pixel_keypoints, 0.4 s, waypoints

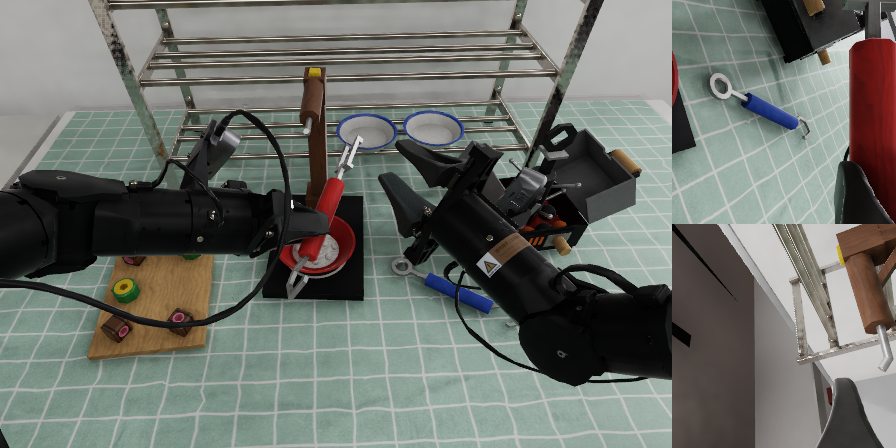R 67 -61 440, -58 -67 46, -34 71 62, 36. L -27 2 444, 81 4 58, 57 -25 -78, 19. Camera 528, -1 -69 -72

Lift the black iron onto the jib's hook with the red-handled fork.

R648534503577378499552447505 L379429485501432484492449448
